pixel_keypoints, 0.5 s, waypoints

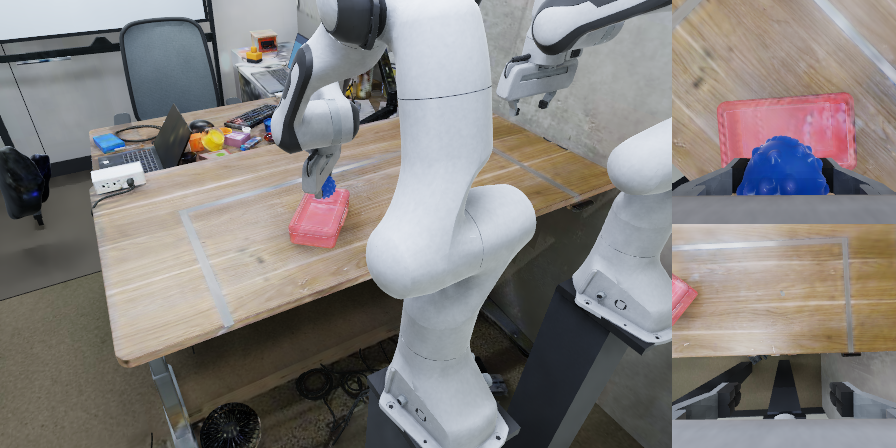R 452 -273 1066, 0 80 60, 89 -27 36, 78. L -32 -93 1145, 1 81 59, 28 -56 78, 54. Camera 727, 0 -80 -59

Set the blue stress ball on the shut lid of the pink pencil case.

L483386518488439515480459521
